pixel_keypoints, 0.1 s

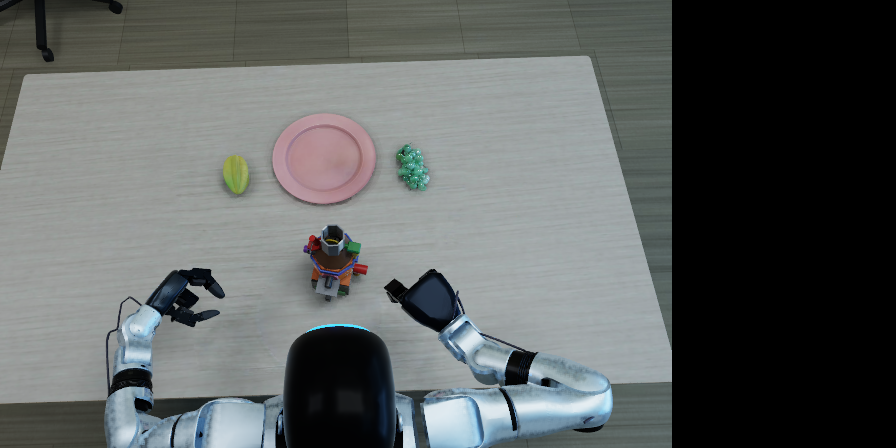R 127 143 937, -39 33 86, -78 -62 -11, 16, tips -51 71 118, -48 93 125, -62 41 42. L -225 150 961, 88 32 36, 17 -90 40, 22, tips 6 72 131, 6 99 128, 45 43 58. Camera 1082, -1 -38 -92

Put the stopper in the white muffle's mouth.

R606595501578627501560605500t500500500i500499500m500500500 L319592500385601501379637499t500501500i500499500m500500500
